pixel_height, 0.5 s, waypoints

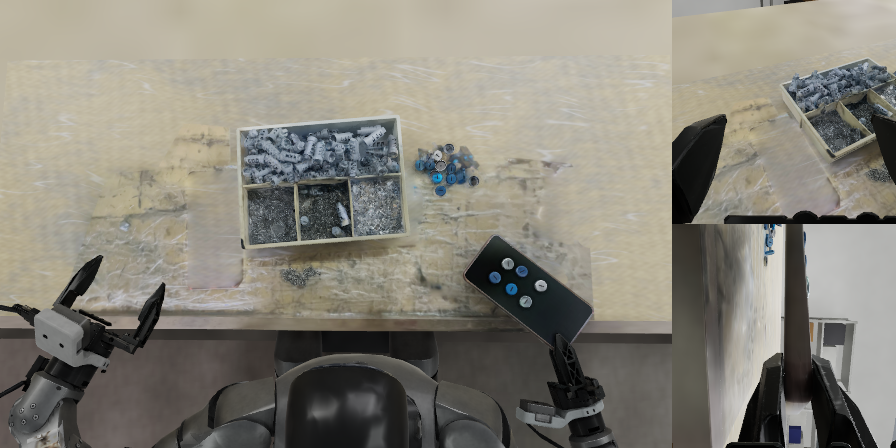R 305 806 -75, -27 4 96, -1 -100 4, 13. L -273 633 15, 37 29 88, 92 -3 -38, 82. Camera 860, -3 99 13, 100 3 0

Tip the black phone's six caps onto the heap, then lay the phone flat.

R560340063504500501487 L127278227
